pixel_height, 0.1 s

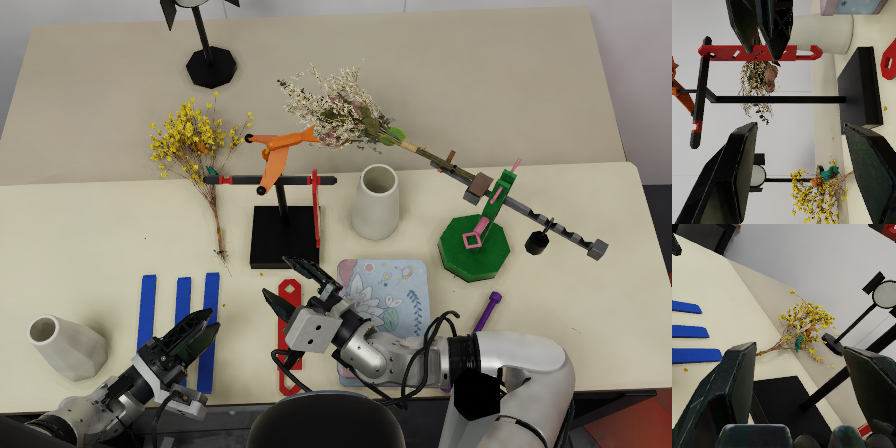R -79 718 292, -77 5 64, 49 -59 64, 49. L -173 752 240, 71 1 70, -1 100 0, 49. Camera 864, 0 89 46, 100 1 0

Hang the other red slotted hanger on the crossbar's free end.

R277287137498485484499 L210323113500500500499
